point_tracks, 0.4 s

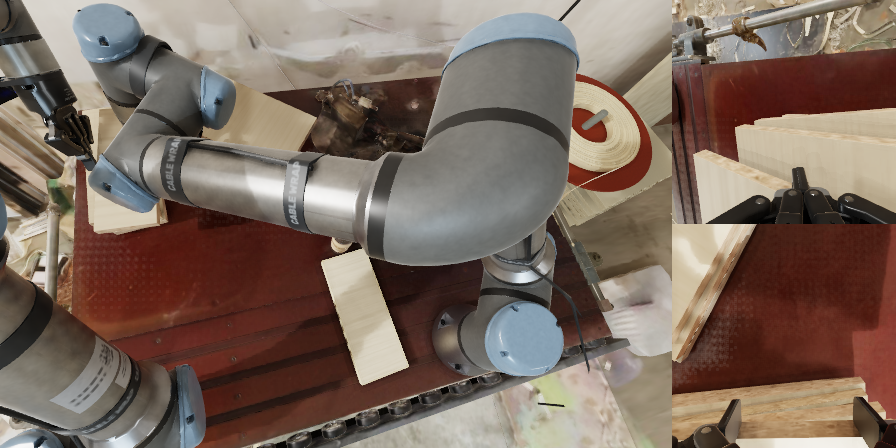R -364 -130 675, -26 36 90, 20 93 -32, 88. L -491 -119 637, 10 79 60, -23 -57 79, 0. Camera 747, 11 -34 -93
0: (149.1, 127.0, 0.567)
1: (163.5, 141.4, 0.692)
2: (164.8, 185.5, 0.658)
10: (52.7, 103.0, 0.565)
11: (92.5, 162.2, 0.645)
12: (88.7, 166.4, 0.629)

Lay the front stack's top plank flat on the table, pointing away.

0: (158.4, 138.4, 0.556)
1: (170.1, 150.7, 0.680)
2: (172.3, 196.2, 0.646)
10: (66.7, 115.3, 0.559)
11: (105.8, 173.3, 0.639)
12: (102.3, 177.9, 0.624)
